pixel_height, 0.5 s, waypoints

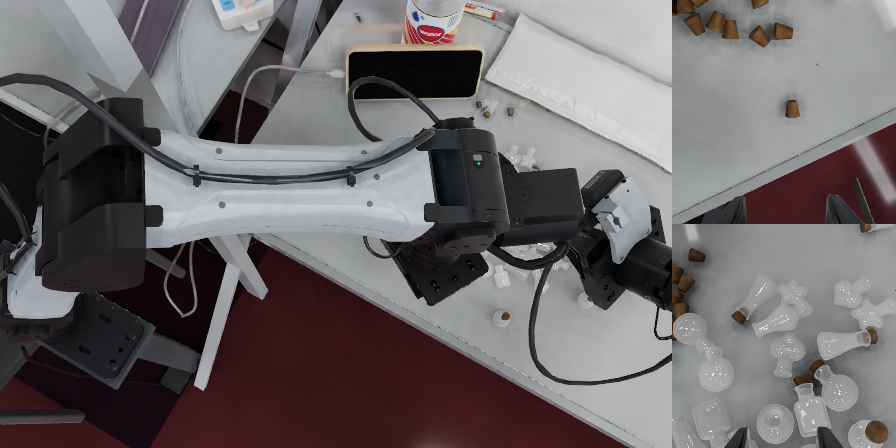R 253 743 199, -55 62 56, 72 1 69, 24. L 86 700 152, -1 100 1, 51 1 -86, 29. Camera 795, 0 96 26, 100 0 0

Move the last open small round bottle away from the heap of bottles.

R549221044499496500499 L419260095500500500501
